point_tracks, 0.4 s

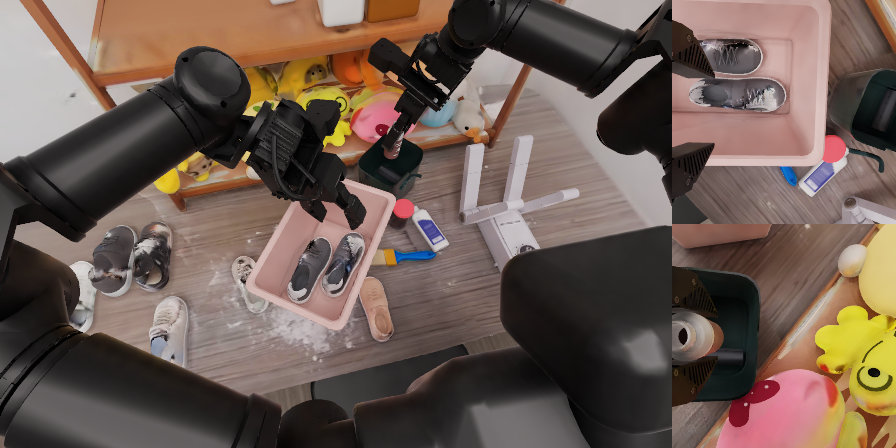R 140 -204 766, -18 33 93, 60 -71 37, 38. L 4 -10 606, 24 44 86, 90 23 -37, 62. Camera 781, 0 -47 -88
0: (412.5, 108.3, 0.655)
1: (386.4, 148.5, 0.756)
2: (399.0, 134.0, 0.777)
10: (320.7, 185.1, 0.503)
11: (357.9, 223.7, 0.591)
12: (319.6, 214.3, 0.621)

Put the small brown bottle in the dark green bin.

0: (397.8, 140.6, 0.751)
1: (380.3, 168.2, 0.859)
2: (384.2, 163.6, 0.866)
10: (320.7, 185.1, 0.503)
11: (358.0, 223.8, 0.591)
12: (319.5, 214.3, 0.622)
